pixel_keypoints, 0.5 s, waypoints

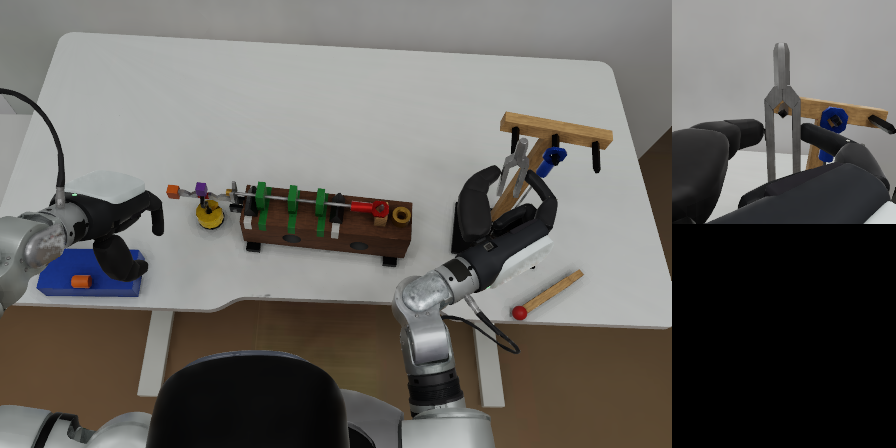R 241 -63 727, 14 -94 32, 98 10 -15, 29, tips -10 88 192, -11 134 194, -17 98 120, -37 101 116, -58 102 120. L -272 33 780, 14 50 85, 25 -85 46, 45, tips -6 73 201, -4 133 205, 5 92 125, 26 97 121, 46 100 126. Camera 868, 5 -45 -89

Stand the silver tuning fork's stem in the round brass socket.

R680560488660437500684430490t500500500 L274468500325503501305565499t500501500i500500500l500500500
